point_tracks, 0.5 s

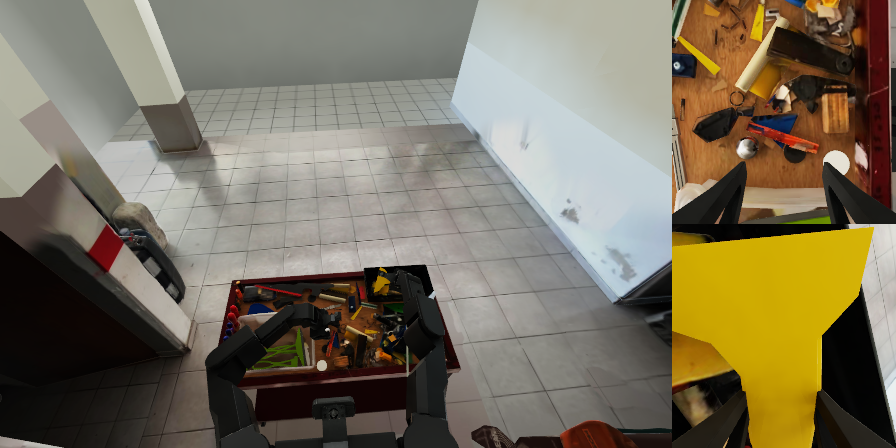R 291 277 1385, -1 20 98, 36 -92 19, 42. L -33 431 1145, 45 60 66, 7 71 -70, 55. Camera 1264, -2 -70 -72
0: (401.5, 280.7, 1.267)
1: (393.6, 286.9, 1.379)
2: (397.7, 274.7, 1.391)
10: (313.0, 319.4, 1.066)
11: (328.4, 340.1, 1.118)
12: (327.5, 321.9, 1.171)

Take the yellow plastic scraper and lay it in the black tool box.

0: (401.5, 281.5, 1.270)
1: (394.5, 286.7, 1.382)
2: (397.7, 276.9, 1.392)
10: (312.5, 319.5, 1.066)
11: (327.9, 340.3, 1.118)
12: (327.0, 321.9, 1.172)
